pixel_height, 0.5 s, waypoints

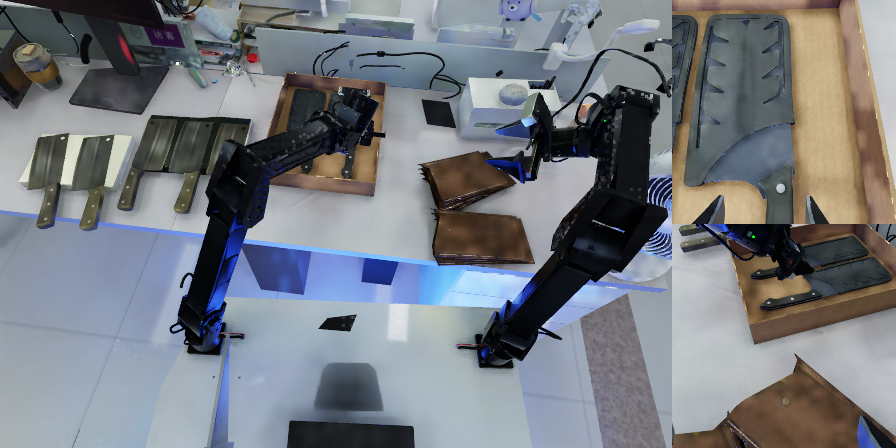R 327 607 528, -81 47 34, 41 4 91, 87. L 40 746 704, 9 67 74, 99 3 -14, 38. Camera 847, 0 87 50, 100 0 0

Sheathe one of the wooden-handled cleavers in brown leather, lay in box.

R497146241500500500501 L348136086494499505501
